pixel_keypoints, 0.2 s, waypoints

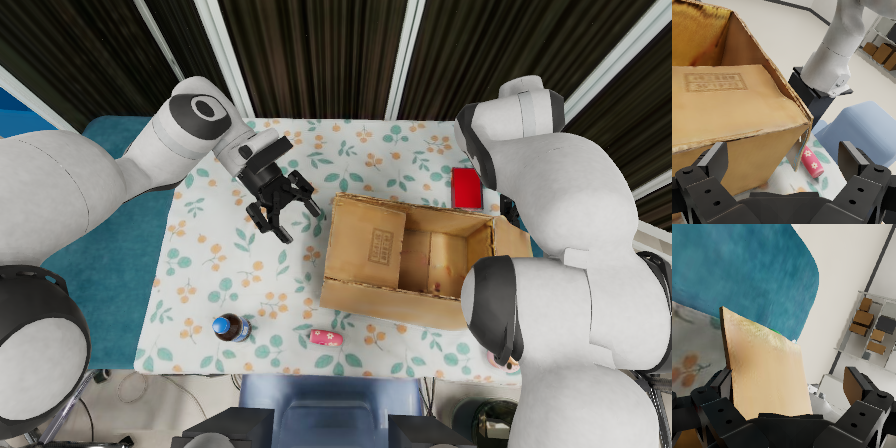R 439 27 746, 21 96 20, 37 11 -92, 85. L -66 5 674, 62 77 18, -55 58 -61, 85. Camera 848, 0 -36 -93

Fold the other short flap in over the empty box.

R717423432696504444747515427 L427463523456551510480507529
